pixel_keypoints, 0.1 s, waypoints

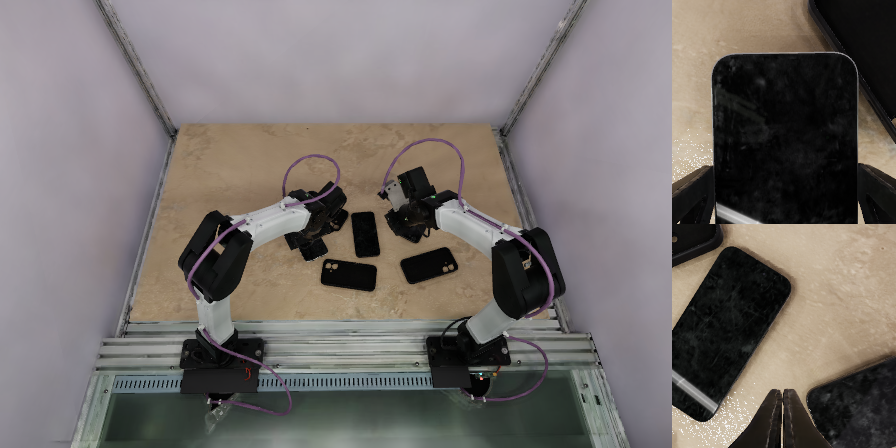R 157 -12 1024, -28 11 95, 80 -52 29, 0. L -85 27 1031, -16 19 97, 89 -39 22, 71. Camera 970, 1 -49 -87

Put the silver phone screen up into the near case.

R570505481544504482551500482 L482491509485495508462515505
